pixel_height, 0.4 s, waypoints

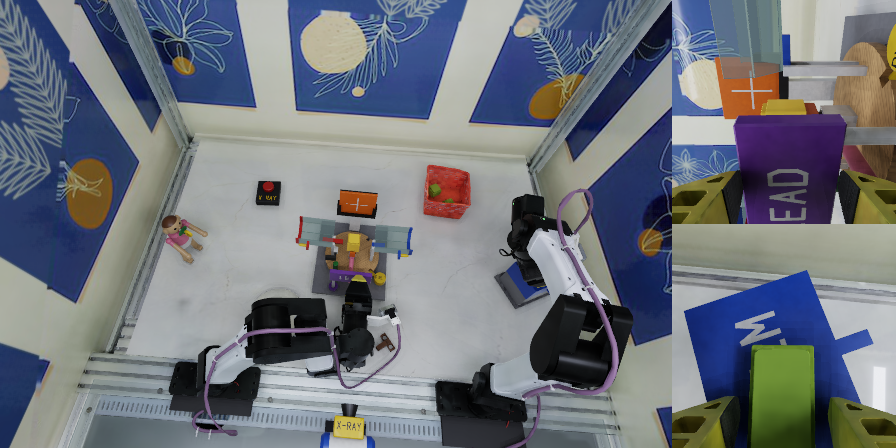R 515 815 376, 60 80 3, 4 1 -100, 45. L 75 855 353, 10 2 99, 0 100 -2, 49. Camera 946, 2 85 52, 100 -2 0

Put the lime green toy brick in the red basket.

R540269131500500500499 L357280110501500494476
